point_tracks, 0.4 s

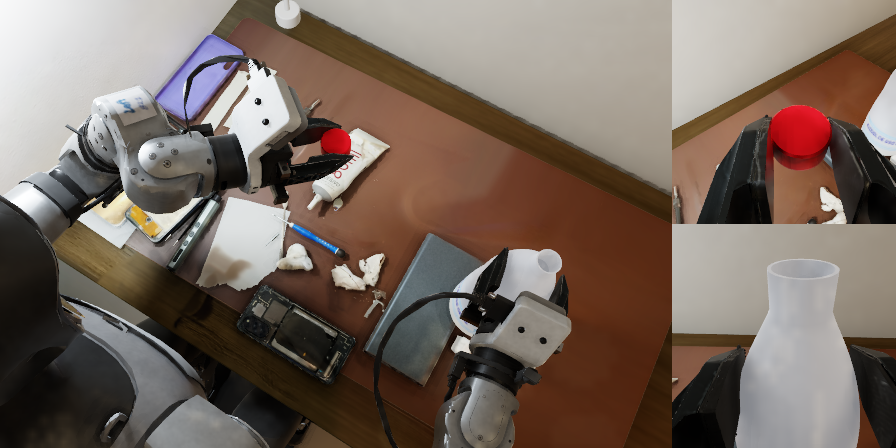R 204 49 540, 45 -79 42, 89 44 -14, 57. L 1 -80 516, 87 -21 44, 36 89 -29, 29. Camera 755, 1 -32 -95
0: (493.4, 375.4, 0.489)
1: (496.6, 254.7, 0.545)
2: (565.7, 288.0, 0.534)
10: (220.5, 163.1, 0.463)
11: (345.7, 165.1, 0.509)
12: (327.9, 123.8, 0.523)

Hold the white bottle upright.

0: (482.1, 341.6, 0.495)
1: (468.2, 226.3, 0.545)
2: (502.6, 231.2, 0.544)
10: (220.4, 162.8, 0.463)
11: (340.3, 152.3, 0.513)
12: (333.1, 135.6, 0.519)
